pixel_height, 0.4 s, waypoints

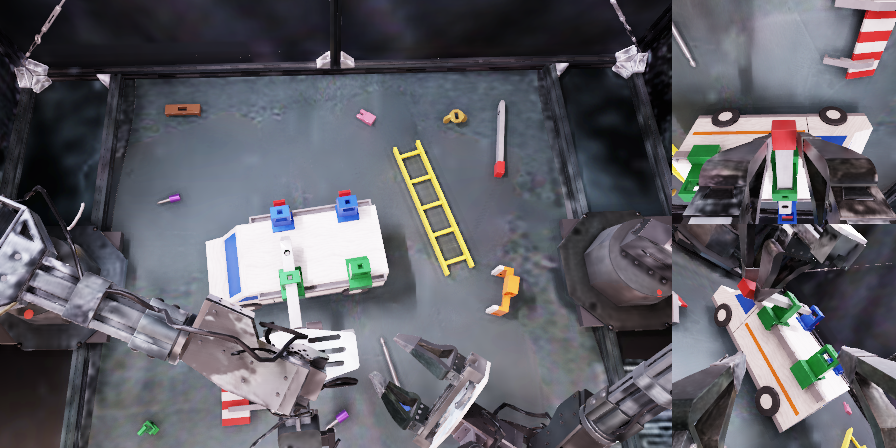R 77 668 47, -85 -2 53, 38 -71 60, 67. L -46 681 79, -4 96 27, -99 0 -14, 20. Camera 822, 1 94 34, 100 -1 0

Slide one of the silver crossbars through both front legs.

R389360154500500500501 L294323145501499500480
